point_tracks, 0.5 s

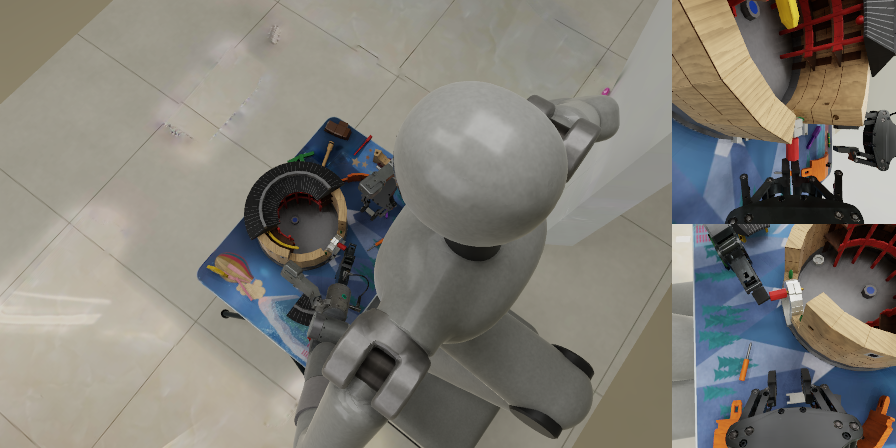R 89 -33 1423, -44 68 59, -73 -65 20, 26. L 31 74 1415, 17 -64 75, 31 -69 -66, 1. Camera 1431, 0 -30 -95
0: (393.5, 177.2, 1.352)
1: (377.1, 216.9, 1.418)
2: (363.7, 205.3, 1.427)
10: (340.4, 286.5, 1.324)
11: (349.4, 250.0, 1.408)
12: (346.8, 255.4, 1.422)

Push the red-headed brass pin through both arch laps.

0: (393.5, 172.6, 1.354)
1: (379.1, 212.8, 1.421)
2: (364.8, 202.1, 1.429)
10: (340.6, 286.6, 1.316)
11: (349.5, 249.7, 1.399)
12: (346.9, 255.1, 1.413)
